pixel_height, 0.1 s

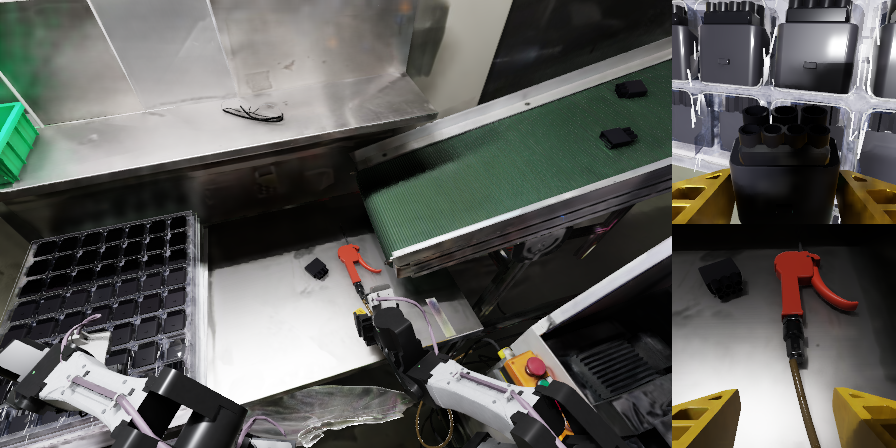R 84 744 361, -25 50 83, 96 -1 29, 47. L -474 712 174, -33 93 16, 91 27 31, 50. Camera 841, 0 76 65, 100 0 0

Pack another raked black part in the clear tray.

R372309097500500500501 L103390117501504496489
